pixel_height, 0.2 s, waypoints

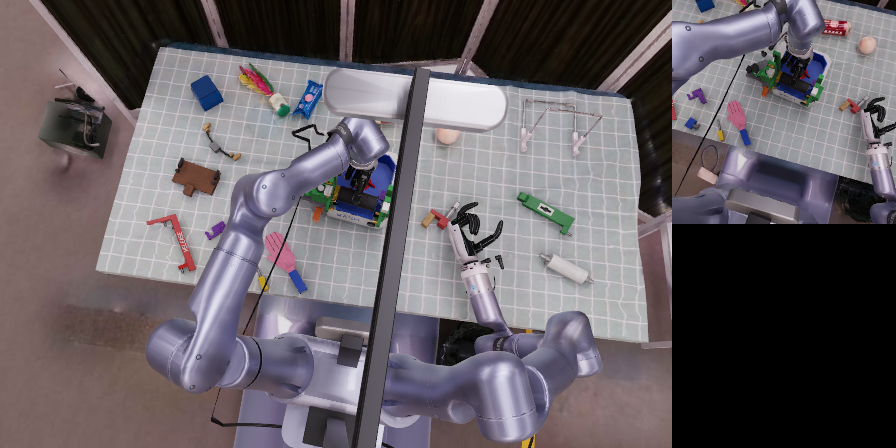R 361 1068 339, 77 19 61, -63 31 71, 68, tips -34 84 126, -48 139 140, -41 79 80, -55 82 68, -71 77 58. L 50 1038 371, 4 68 -73, 20 71 68, 35, tips 10 99 124, 30 124 149, 33 77 94, 46 80 80, 63 78 73. Camera 1177, 0 96 28, 100 0 0

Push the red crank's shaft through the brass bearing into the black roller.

R484215104499500504508t500500500i500500500m500500500 L357198138500500500479t500500501i500500500l500500500
